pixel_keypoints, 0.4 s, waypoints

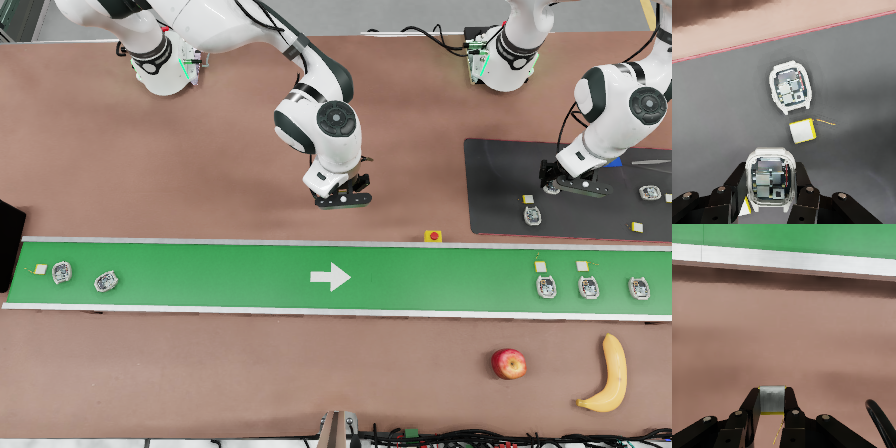R 17 -76 1028, 4 31 95, -100 9 1, 24. L 576 -105 1067, 3 31 95, -97 -23 10, 42. Camera 1055, -2 -33 -94

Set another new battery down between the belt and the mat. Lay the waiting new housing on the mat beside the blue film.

R533435552534464546527465545 L759414515729444510737445515
